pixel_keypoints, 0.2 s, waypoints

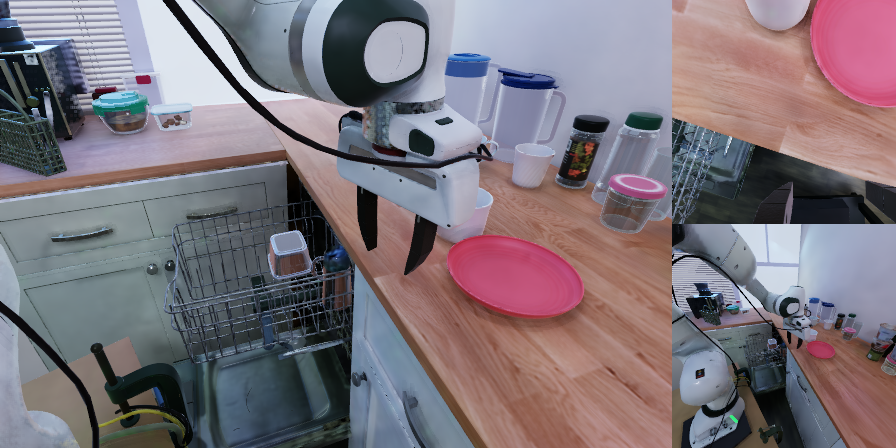R 77 37 514, 2 85 52, 62 40 -67, 70. Camera 389, -1 -85 -52

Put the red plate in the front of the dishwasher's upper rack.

R569408567557524513600530567
